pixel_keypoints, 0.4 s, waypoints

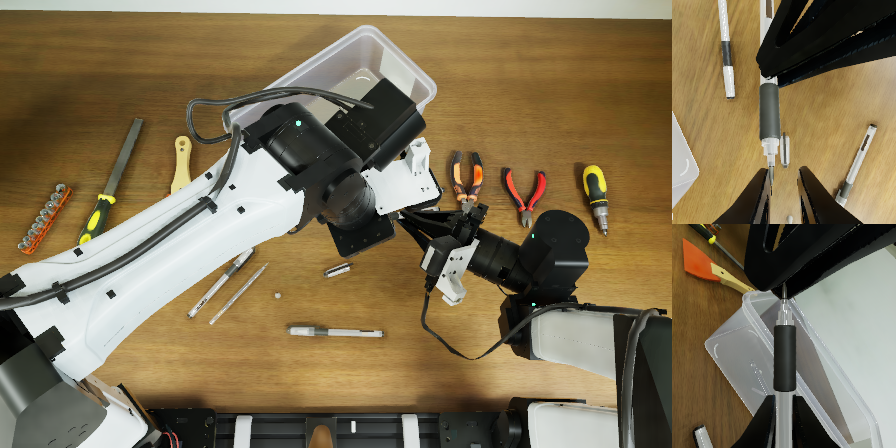R 97 -8 646, -86 -42 28, 25 -84 -48, 10. L 39 0 607, 27 24 93, 36 87 -33, 15. Camera 747, 1 -36 -93

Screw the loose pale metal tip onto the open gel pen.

R656554502569505498574486506 L470477465506537473490495477
